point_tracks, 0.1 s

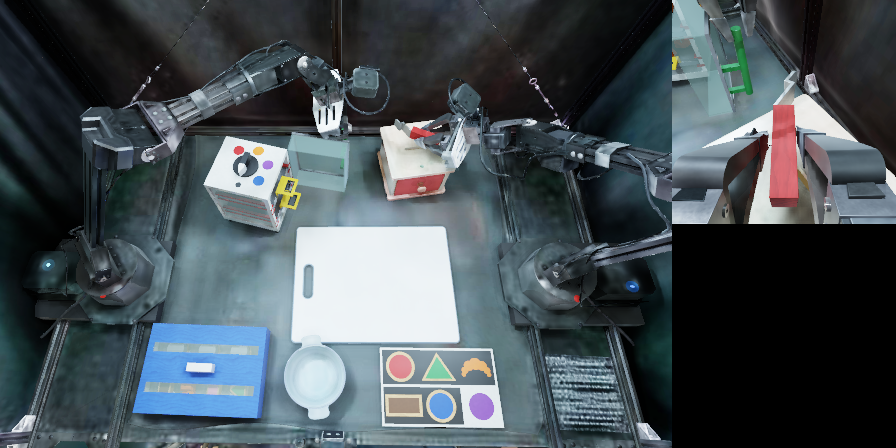R 190 -195 870, -77 -13 62, 44 -81 38, 15. L 19 -211 878, 44 37 82, -1 -91 42, 17. Camera 878, -1 -42 -91
0: (475.0, 135.4, 0.795)
1: (418.5, 142.0, 0.863)
2: (424.2, 130.4, 0.876)
10: (319.4, 95.5, 0.780)
11: (344.3, 123.2, 0.886)
12: (344.7, 136.5, 0.870)

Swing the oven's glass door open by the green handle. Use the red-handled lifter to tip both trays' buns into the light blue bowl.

0: (475.2, 133.8, 0.794)
1: (419.9, 137.7, 0.865)
2: (423.2, 131.1, 0.873)
10: (318.0, 92.0, 0.770)
11: (343.4, 120.5, 0.876)
12: (344.0, 133.4, 0.861)
